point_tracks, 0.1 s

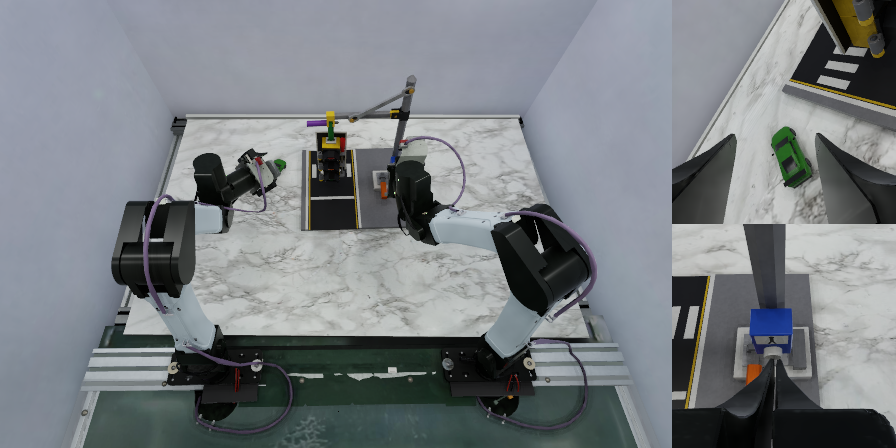R 162 -133 909, 0 -69 72, 100 -2 -2, 0. L -168 -154 906, 70 -54 47, 52 83 19, 57. Camera 840, 0 -49 -87
0: (404.8, 202.9, 0.822)
1: (394.5, 173.1, 0.909)
2: (402.2, 172.9, 0.908)
10: (232.8, 187.4, 0.850)
11: (279.5, 177.3, 0.914)
12: (262.9, 151.6, 0.899)

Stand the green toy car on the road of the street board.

0: (411.0, 212.6, 0.790)
1: (393.6, 180.7, 0.876)
2: (413.6, 180.3, 0.875)
10: (229.8, 194.6, 0.868)
11: (274.1, 181.3, 0.936)
12: (252.9, 163.1, 0.945)
